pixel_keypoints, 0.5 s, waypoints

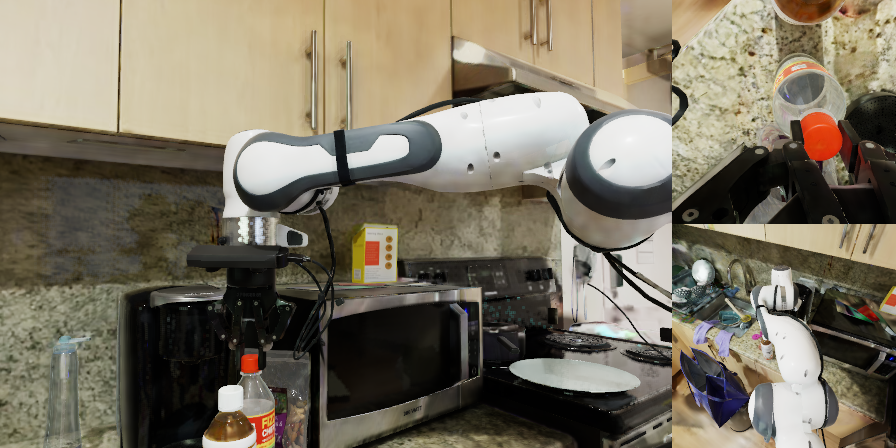R -129 208 661, 1 100 -4, -99 1 11, 30. Camera 390, -1 -100 5

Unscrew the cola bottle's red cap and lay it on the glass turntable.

R418590508423705523412709491
